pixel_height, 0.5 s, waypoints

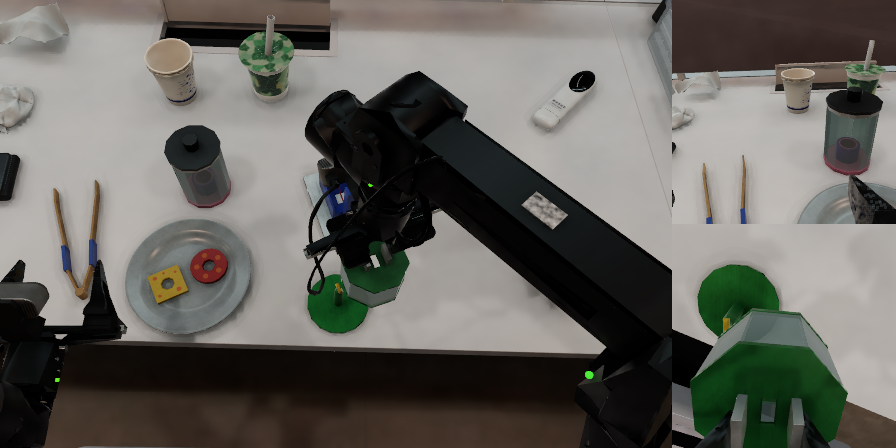R 58 571 263, 0 100 0, 93 0 38, 32. L -311 575 239, -1 4 100, 100 1 1, 88. Camera 737, 2 88 47, 100 -2 0

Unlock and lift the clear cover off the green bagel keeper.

R467261120501497500489 L060272163
